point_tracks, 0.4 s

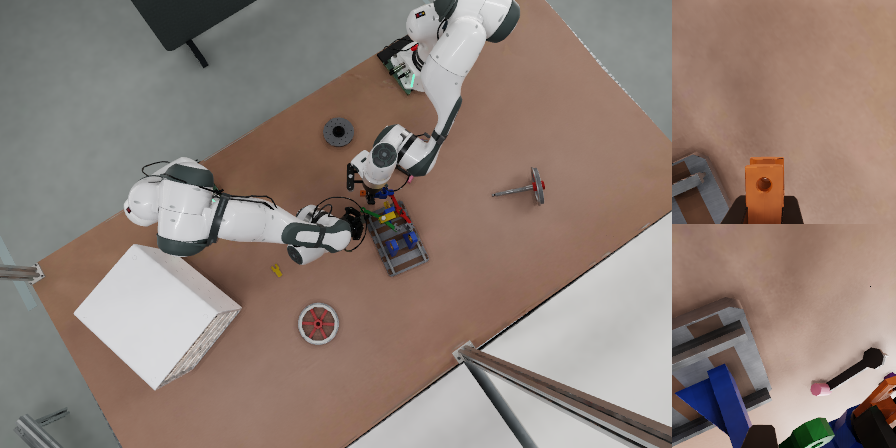R 106 -26 1384, 66 -34 67, -25 -94 -23, 0. L 119 -114 1393, -5 21 98, 3 -98 21, 18. Camera 1466, -1 -18 -98
0: (344.1, 228.3, 1.303)
1: (365.9, 219.4, 1.386)
2: (364.6, 214.3, 1.381)
10: (373.1, 182.5, 1.276)
11: (368.6, 187.9, 1.397)
12: (368.5, 197.9, 1.389)

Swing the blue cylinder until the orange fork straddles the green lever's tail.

0: (346.7, 225.1, 1.307)
1: (368.1, 216.8, 1.391)
2: (366.9, 211.6, 1.386)
10: (374.5, 181.3, 1.276)
11: (370.2, 189.1, 1.395)
12: (370.0, 194.4, 1.391)
